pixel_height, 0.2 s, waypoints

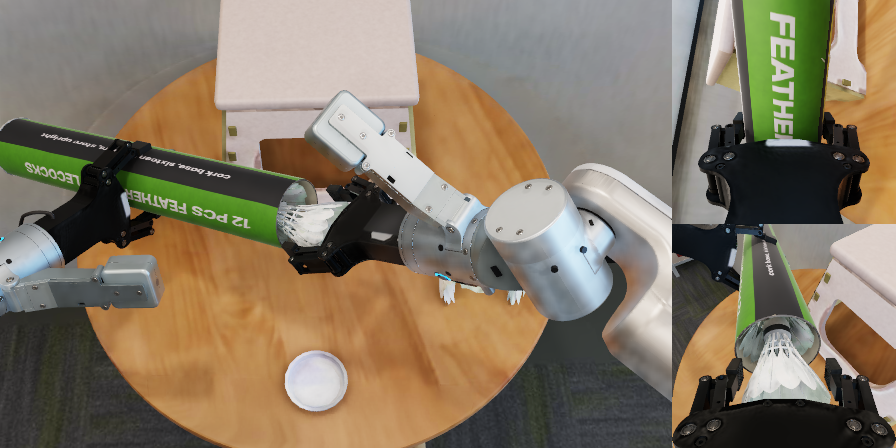R -17 644 370, -63 63 47, 57 -4 82, 64. L -205 708 456, 53 36 77, 10 87 -48, 67. Camera 859, 0 87 50, 100 1 0

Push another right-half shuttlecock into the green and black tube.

R329227217499496500501 L144183151500500500458
